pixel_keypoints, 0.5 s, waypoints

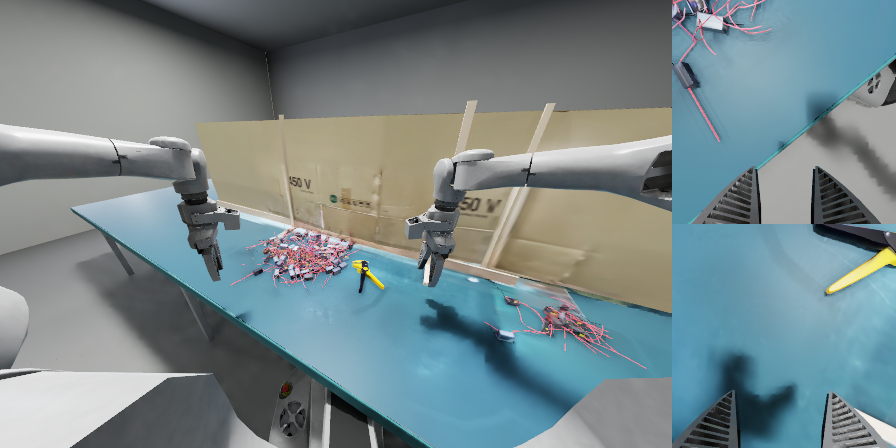R 302 169 629, 1 89 45, 0 -45 89, 76. L -382 153 606, -4 90 43, 36 41 -84, 47. Base. Camera 573, 0 -89 -45

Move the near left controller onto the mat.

R598530500597593493583560507 L382517637406557668401542652 B500500500
